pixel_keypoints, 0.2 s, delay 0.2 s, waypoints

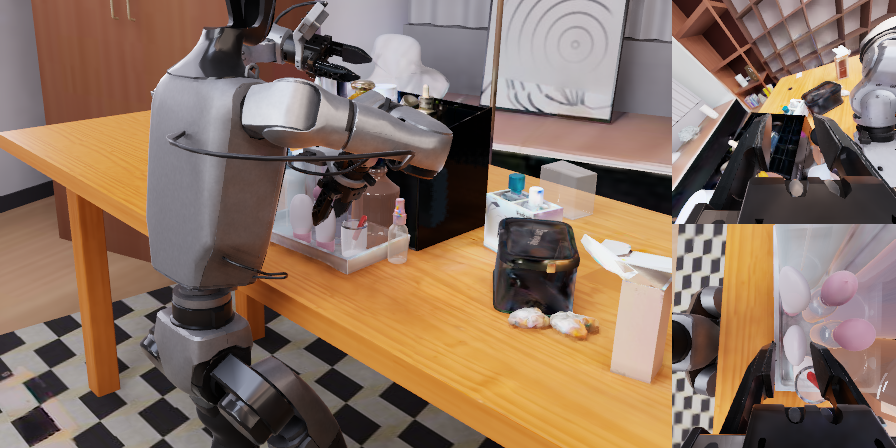R -16 -11 1349, -37 71 60, 71 -20 68, 37. L 39 -258 1343, 92 30 -26, -40 69 -60, 45. Camera 530, 1 -94 -35

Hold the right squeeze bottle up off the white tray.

R516410507479496510501485507 L458237499517279500530247497
